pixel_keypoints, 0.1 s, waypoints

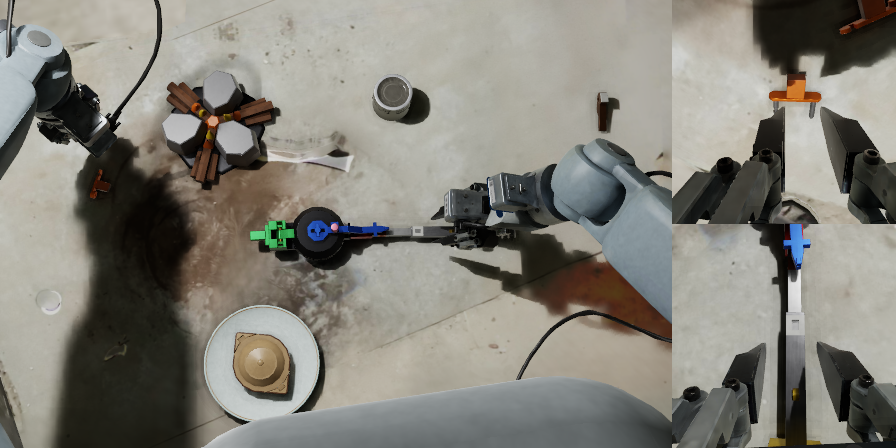R 154 8 1177, -53 19 83, -4 -98 21, 35. L -387 -144 1198, -9 12 99, -65 75 -15, 23. Camera 1204, 0 -20 -98

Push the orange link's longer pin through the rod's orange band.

R655484500602533501599484500 L234331504243378504264346504
